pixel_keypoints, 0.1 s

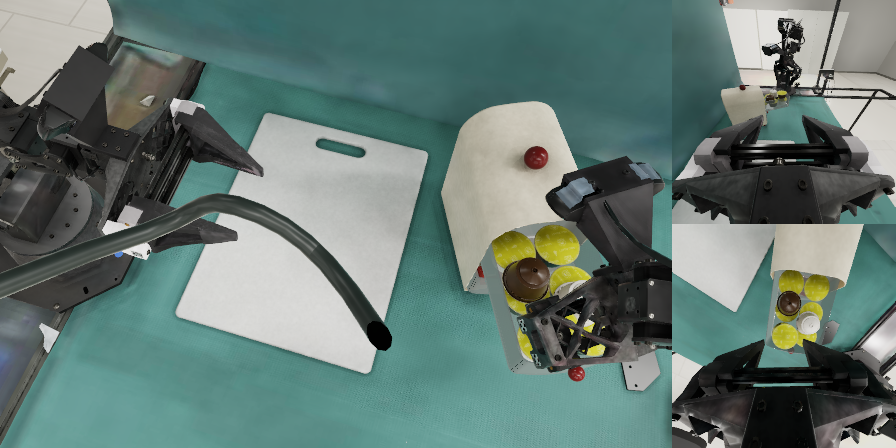R 227 94 543, -9 22 97, 95 -28 15, 64. L -90 -23 518, 96 28 -3, -27 85 -46, 66. Camera 737, 0 -45 -89

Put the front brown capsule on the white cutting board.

R806630508690665506770623506 L283409500
